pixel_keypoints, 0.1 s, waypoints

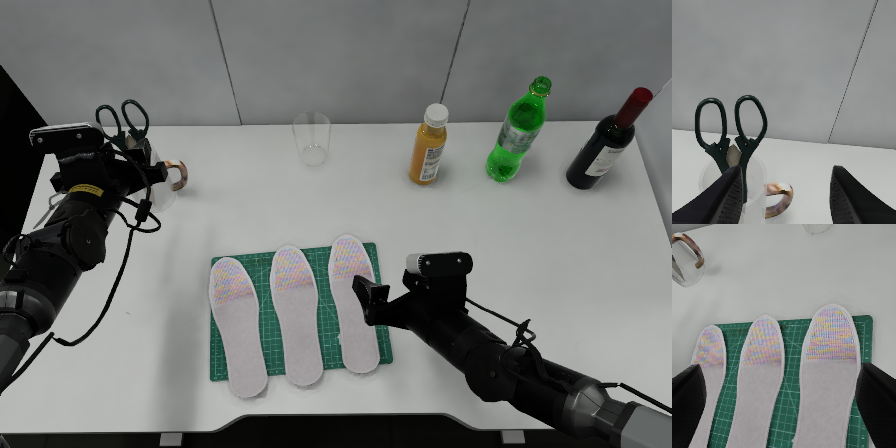R 69 80 713, -50 -35 79, 85 -5 52, 78. L -292 -103 713, -2 -60 80, 99 -9 -5, 45. Camera 855, -1 -46 -89

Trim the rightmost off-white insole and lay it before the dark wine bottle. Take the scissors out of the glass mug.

R587661536508600537562589529 L261444549310373541270379541
